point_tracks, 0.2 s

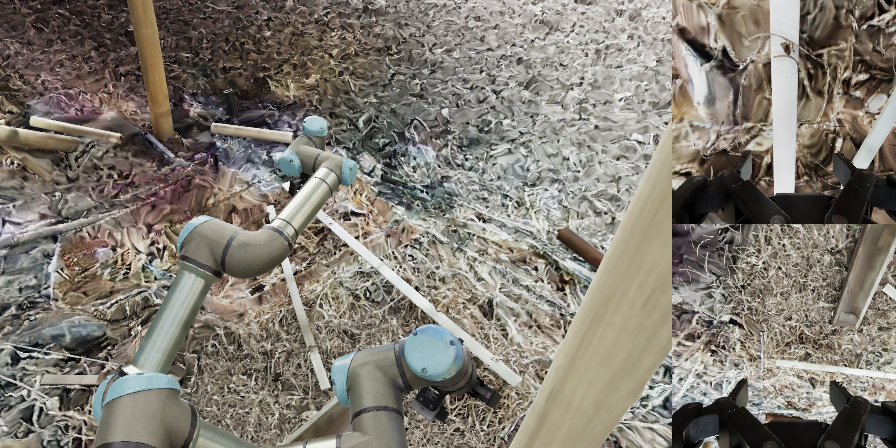R 239 292 1058, 34 37 86, -75 -45 49, 88. L -93 -94 1915, -10 63 77, -79 42 -45, 88. Camera 1352, 0 -73 -69
0: (454.2, 371.6, 0.955)
1: (490.3, 398.4, 1.032)
2: (440.3, 364.8, 1.085)
10: (310.7, 171.1, 1.823)
11: (295.1, 202.5, 1.891)
12: (321.2, 189.8, 1.939)

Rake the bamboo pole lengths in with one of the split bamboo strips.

10: (313.3, 183.3, 1.861)
11: (296.3, 211.8, 1.934)
12: (321.8, 199.2, 1.982)
